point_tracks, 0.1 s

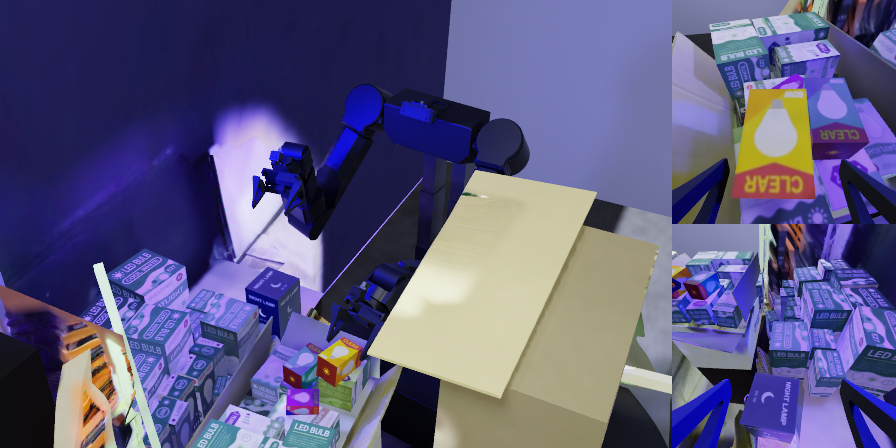R -162 -41 1929, -33 81 -49, -93 -20 30, 84. L 24 256 1633, -55 79 -28, -78 -36 52, 85. Base. Camera 1427, 0 -83 -56
0: (288.0, 169.5, 1.987)
1: (289.9, 211.4, 1.913)
2: (251.5, 203.1, 1.944)
10: (378.1, 299.8, 1.666)
11: (328.0, 335.7, 1.660)
12: (367.3, 357.8, 1.606)
base: (0.000, 0.000, 0.000)

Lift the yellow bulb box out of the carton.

0: (287.9, 169.5, 1.987)
1: (290.0, 211.5, 1.913)
2: (251.2, 203.1, 1.944)
10: (378.1, 300.0, 1.666)
11: (329.0, 336.6, 1.659)
12: (366.5, 357.5, 1.607)
